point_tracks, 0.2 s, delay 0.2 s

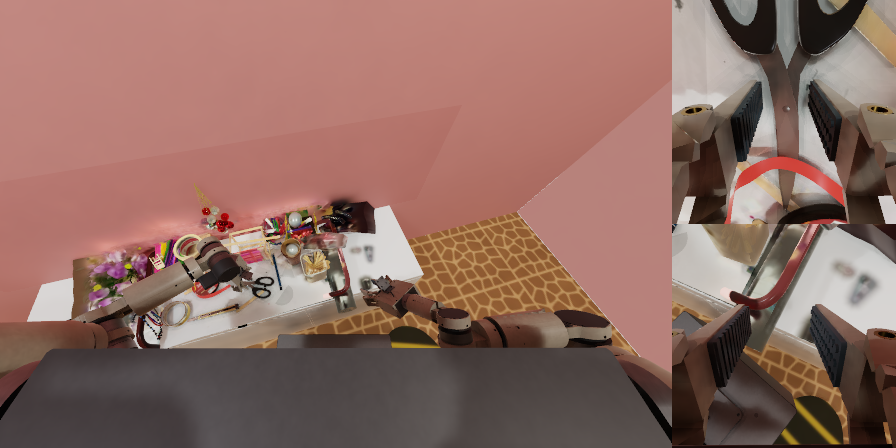R 105 198 719, -37 7 92, 76 -54 35, 40. L -341 226 875, -1 53 85, -19 83 -53, 31. Base. Head 0 58. Camera 878, 0 -53 -85
0: (392.4, 295.6, 0.608)
1: (362.5, 293.2, 0.708)
2: (376.0, 281.1, 0.729)
10: (235.4, 271.8, 0.773)
11: (244.2, 289.5, 0.861)
12: (249.4, 276.7, 0.888)
base: (0.000, 0.000, 0.000)
head: (0.000, 1.010)

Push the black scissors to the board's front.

0: (392.4, 295.7, 0.608)
1: (362.6, 293.3, 0.708)
2: (376.1, 281.1, 0.729)
10: (233.9, 271.2, 0.768)
11: (246.0, 285.4, 0.864)
12: (248.1, 280.3, 0.874)
